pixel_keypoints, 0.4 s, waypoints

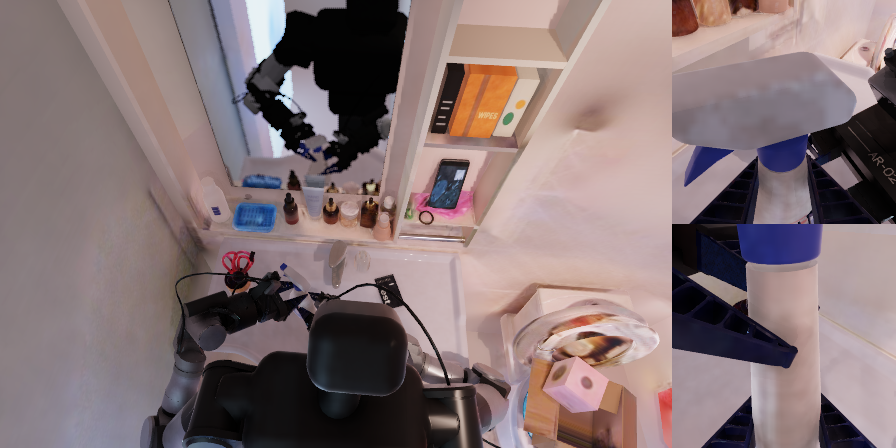R -102 217 1174, -79 -39 48, 60 -68 43, 41. L -95 181 1115, 79 -23 56, 53 72 -45, 37. Camera 1238, 1 -53 -85

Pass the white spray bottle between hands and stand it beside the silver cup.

R497643499460621502470603496 L427619500469605504463590495
